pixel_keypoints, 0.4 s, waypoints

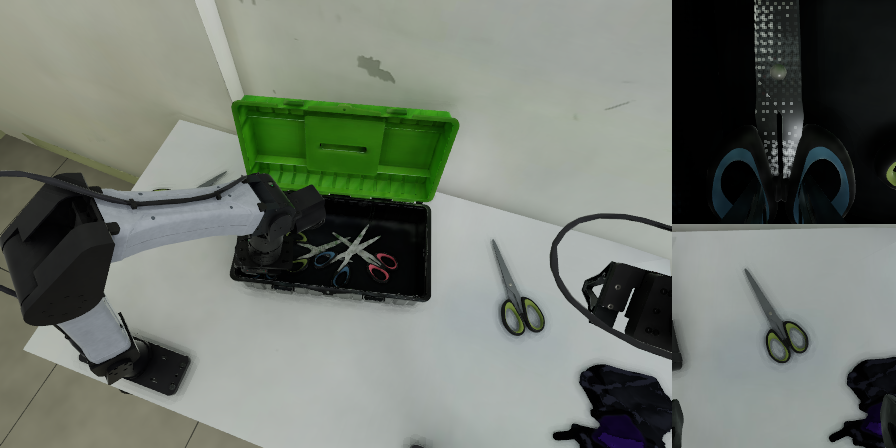R 345 89 402, 16 -4 99, 94 30 -14, 98. L -147 91 711, -20 49 85, 98 8 19, 18. Camera 718, 0 -42 -91

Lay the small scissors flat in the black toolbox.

L431533516435570512424570517
